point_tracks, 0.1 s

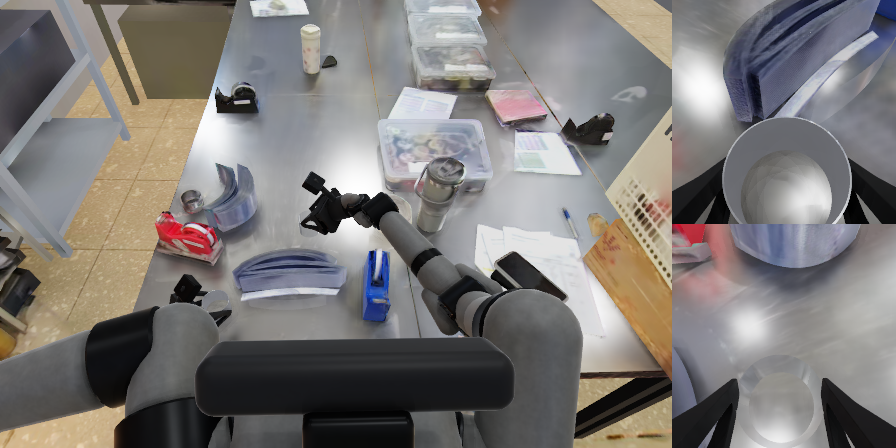R -69 -19 1018, -74 18 64, 36 -70 61, 52. L -265 183 889, 63 -18 75, 71 54 -46, 61. Camera 851, 2 -65 -76
0: (344.4, 206.9, 0.940)
1: (303.5, 226.7, 0.995)
2: (314.8, 207.2, 1.040)
10: (167.8, 325.2, 0.798)
11: (229.0, 316.7, 0.870)
12: (208.6, 294.1, 0.908)

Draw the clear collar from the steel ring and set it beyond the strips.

0: (344.9, 208.1, 0.947)
1: (305.2, 225.6, 1.007)
2: (314.7, 209.3, 1.044)
10: (166.8, 316.7, 0.803)
11: (222.1, 300.4, 0.884)
12: (211.6, 289.7, 0.901)
